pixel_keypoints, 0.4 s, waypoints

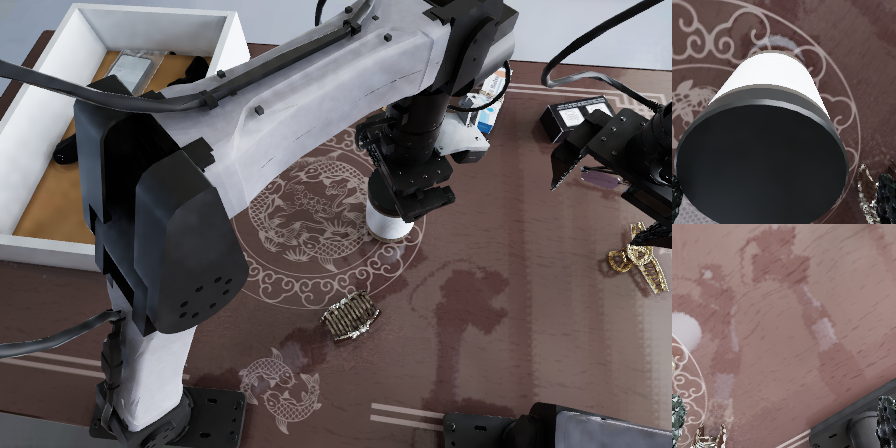R 282 -18 401, 4 42 91, 68 66 -34, 93. L 81 -49 499, 2 43 90, 36 84 -41, 94. Camera 571, -4 -41 -91

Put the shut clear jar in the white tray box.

R850369500713425502813530498 L572364532577496533544400523
